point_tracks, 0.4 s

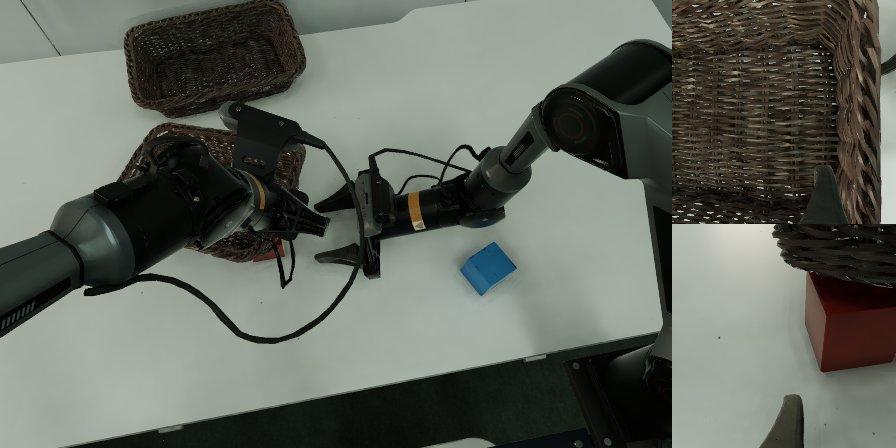R -18 11 705, -91 20 35, -3 -91 42, 75. L -79 -23 577, 11 0 99, 95 31 -10, 51. Camera 689, 0 -42 -91
0: (401.8, 215.1, 0.663)
1: (324.7, 261.3, 0.685)
2: (323.6, 203.1, 0.726)
10: (241.2, 200.1, 0.458)
11: (299.0, 214.1, 0.574)
12: (244.4, 196.3, 0.581)

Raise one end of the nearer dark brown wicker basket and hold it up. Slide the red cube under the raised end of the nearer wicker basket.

0: (401.7, 215.1, 0.663)
1: (324.7, 261.6, 0.685)
2: (323.5, 202.8, 0.726)
10: (239.2, 197.7, 0.452)
11: (297.9, 212.3, 0.568)
12: (242.6, 193.2, 0.575)
